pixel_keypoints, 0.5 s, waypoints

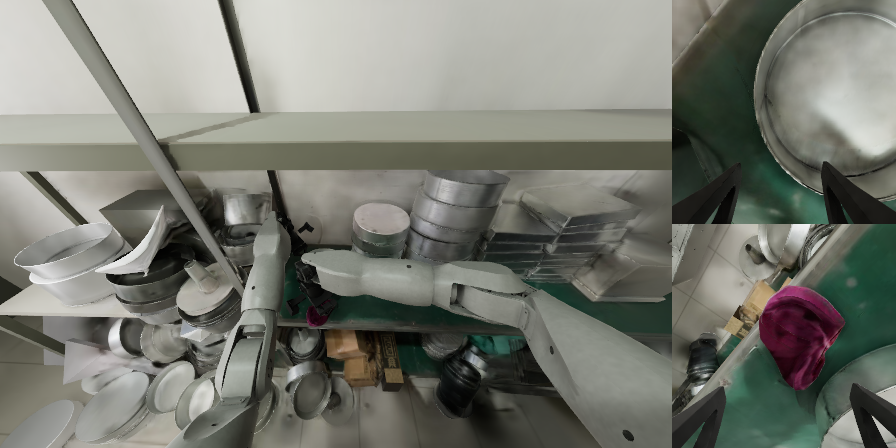R -60 288 681, 8 78 63, -61 -46 65, 89. L -161 122 850, 26 62 74, 61 48 -62, 59. Base. Camera 730, -1 -80 -60

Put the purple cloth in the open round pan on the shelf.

R478590495492638490474602500 L452518499469549493460532503 B500500500
